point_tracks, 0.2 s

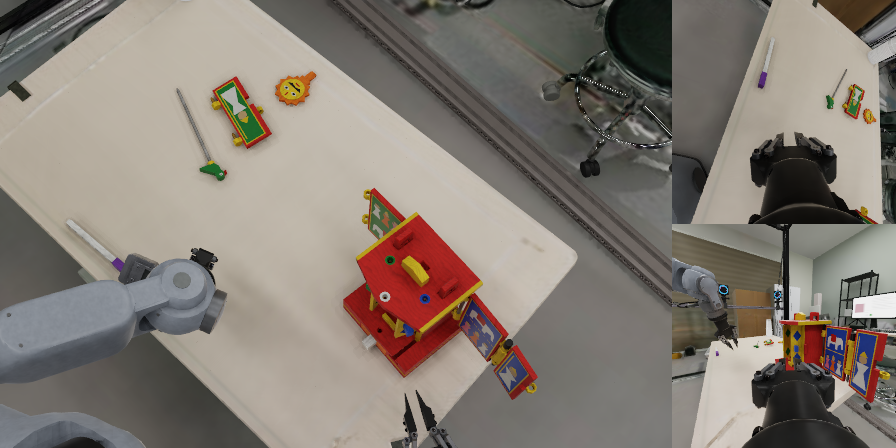R 111 254 1218, -24 -84 49, 97 -22 10, 16. L -220 75 1367, -6 -7 100, 39 -92 -5, 23. Camera 1335, 0 -42 -91
0: (437.1, 479.7, 1.159)
1: (400.3, 401.3, 1.216)
2: (424.3, 395.3, 1.220)
10: (193.5, 280.3, 1.247)
11: (206.8, 257.8, 1.366)
12: (196.6, 282.0, 1.368)

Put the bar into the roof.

0: (437.1, 479.7, 1.159)
1: (400.6, 401.2, 1.216)
2: (423.9, 395.3, 1.219)
10: (168.0, 274.1, 1.241)
11: (174.8, 257.6, 1.361)
12: (161.2, 280.7, 1.357)
